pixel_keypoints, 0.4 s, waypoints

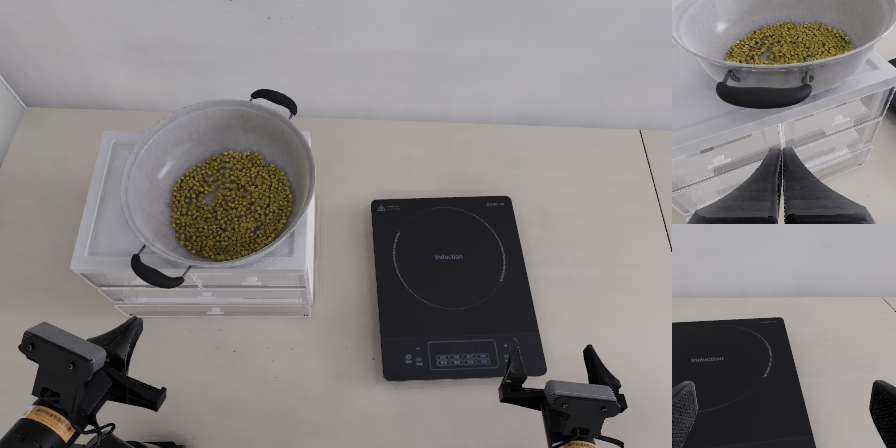R 313 185 744, 9 -75 66, 100 7 -5, 99. L -249 128 628, 28 -54 79, 94 34 -9, 0. Camera 935, 0 -44 -90

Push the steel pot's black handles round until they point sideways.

L246724446331636467316626471
